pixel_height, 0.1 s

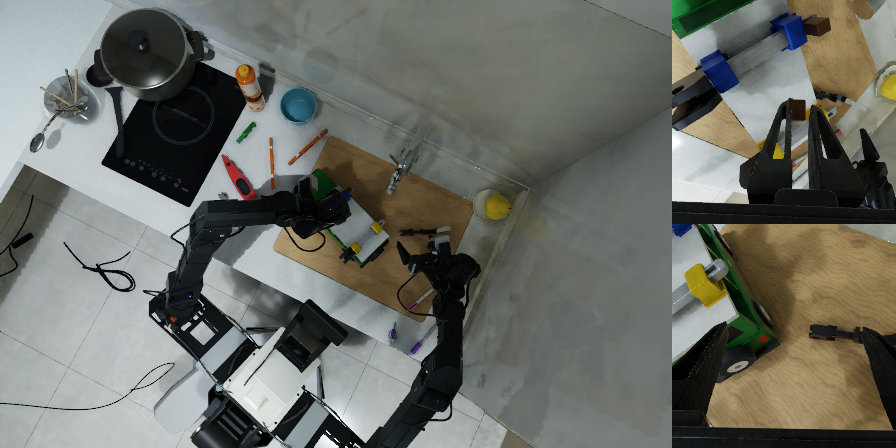R 223 1312 159, -37 54 76, 92 32 23, 92. L 8 1238 234, 39 86 33, 83 -48 29, 10. Camera 1458, 1 99 16, 100 -1 0

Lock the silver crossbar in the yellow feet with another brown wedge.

R415243143500500500501 L342214222511514507490
